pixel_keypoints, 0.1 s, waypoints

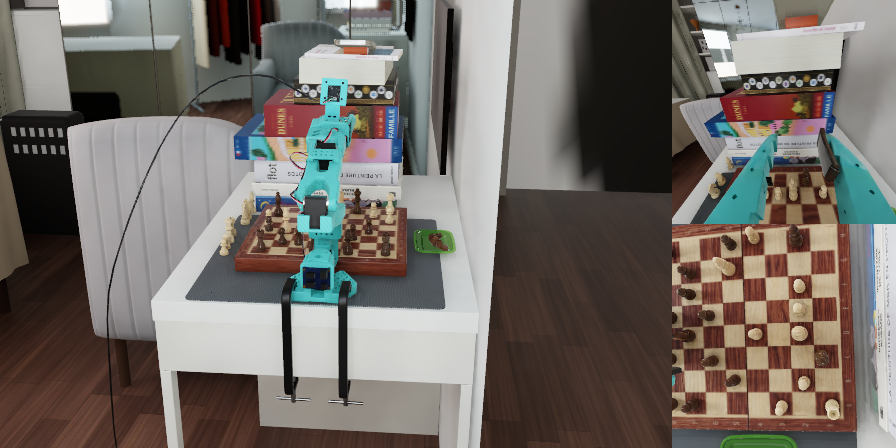R 11 -189 1270, 10 -49 87, 99 7 -7, 23. Camera 492, -1 -94 -34

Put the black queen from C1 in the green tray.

R500374506495359514516361515
